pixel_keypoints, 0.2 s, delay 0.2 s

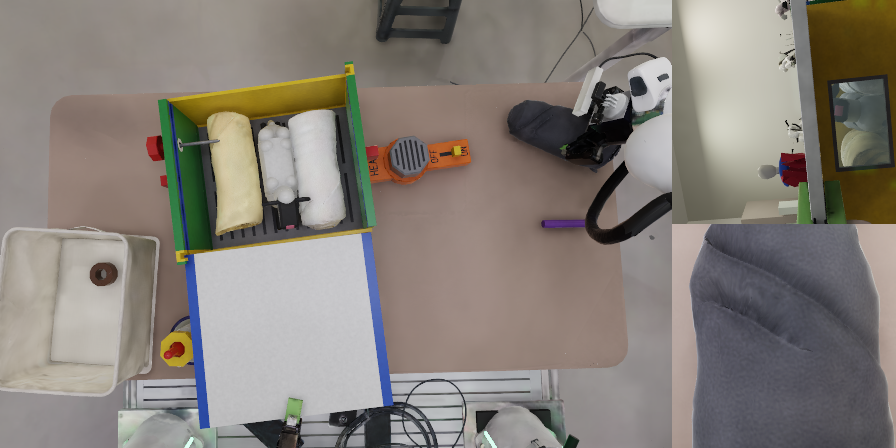R 459 -184 812, -31 -7 95, 36 -93 5, 71. L -66 291 650, 17 -98 8, 1 8 100, 7. Camera 845, -1 -6 -100

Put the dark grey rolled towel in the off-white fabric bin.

R804337426735373438744336436 L448866524461762512461769523
